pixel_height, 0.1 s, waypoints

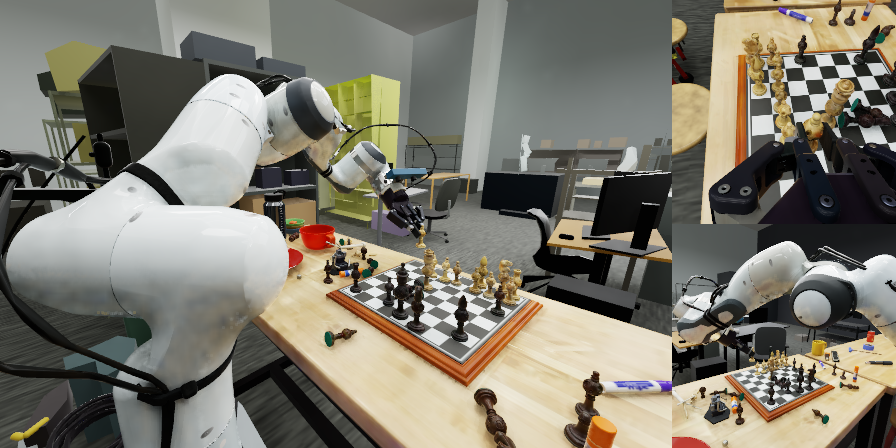R 239 224 761, 41 62 -67, -85 0 -53, 21. Camera 370, 0 25 97, 100 0 0

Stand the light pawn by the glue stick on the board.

R418235135498502498479
